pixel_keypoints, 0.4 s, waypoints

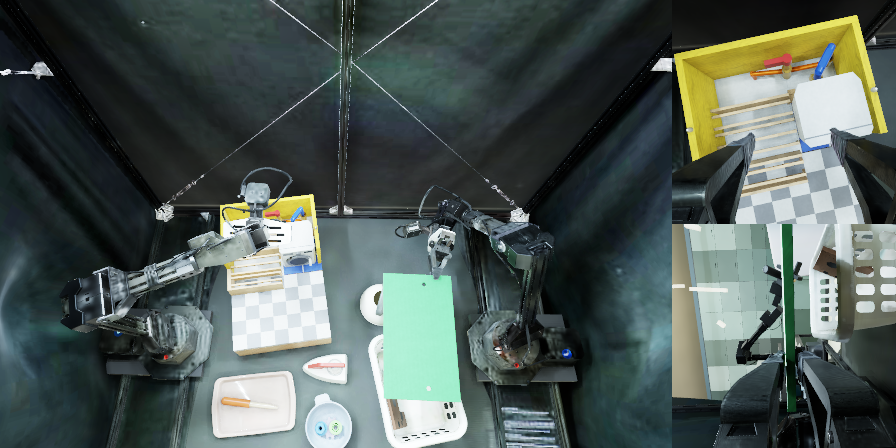R 265 142 1108, -32 85 -42, 0 44 90, 7. L -175 14 1032, 2 -15 99, 100 3 -2, 59. Camera 1244, 0 -44 -90

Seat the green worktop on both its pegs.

R617509482589550497587554491 L420521500447509500413507500
